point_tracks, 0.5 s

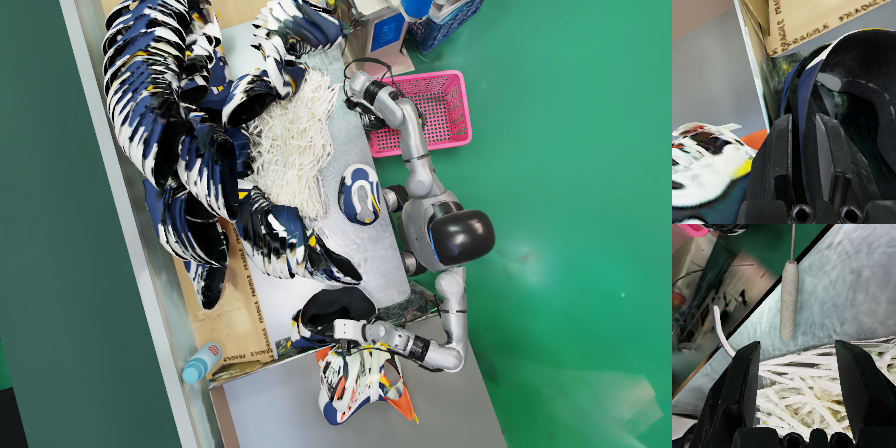R 57 -386 1268, -8 -1 100, -53 85 -3, 43. L -20 327 1164, -84 23 49, -4 -93 37, 14. Camera 1322, 0 -4 -100
0: (359.1, 89.3, 1.148)
1: (359.4, 93.1, 1.269)
2: (348.7, 109.8, 1.267)
10: (365.5, 332.6, 1.105)
11: (329.0, 330.8, 1.170)
12: (329.4, 342.8, 1.158)

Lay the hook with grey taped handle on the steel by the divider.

0: (359.1, 89.3, 1.148)
1: (359.4, 92.9, 1.268)
2: (348.6, 110.0, 1.267)
10: (368.9, 348.2, 1.029)
11: (330.1, 340.6, 1.097)
12: (329.7, 353.7, 1.086)
